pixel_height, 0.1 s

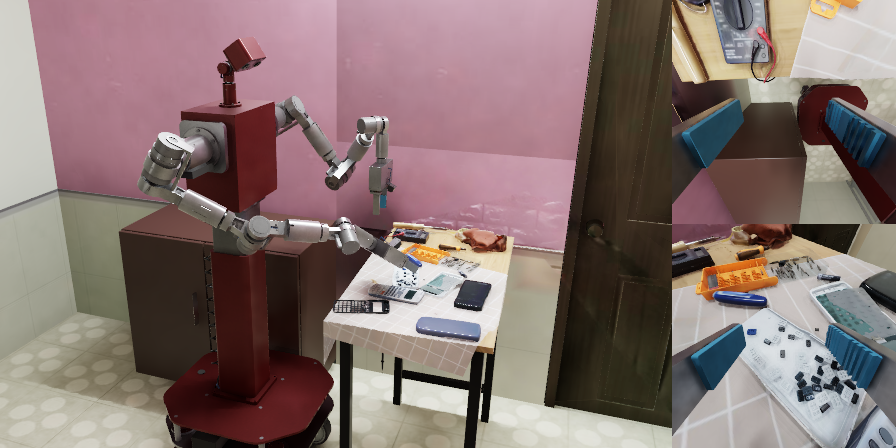R 216 793 1809, 66 59 46, 56 2 -83, 74. L 156 715 2130, -1 100 -2, -35 -2 -94, 74. Camera 842, 0 34 94, 100 0 0

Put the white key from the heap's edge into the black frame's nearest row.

R408265052497502501500 L379208126
